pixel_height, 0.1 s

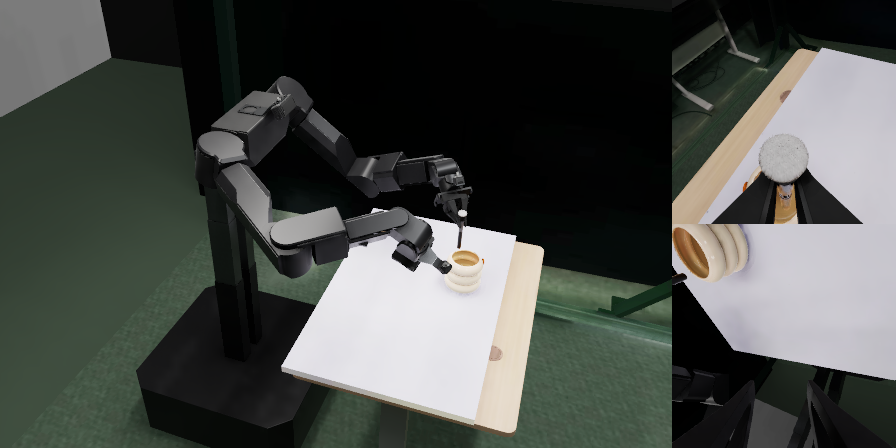R 193 1014 1324, 3 82 57, -58 48 -66, 41. L 352 1012 1482, 23 54 -81, -97 11 -20, 12. Base. Camera 1242, 0 56 83, 100 0 0

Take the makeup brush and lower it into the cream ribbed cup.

R411258228500500500501 L465225225503498505488 B500500500
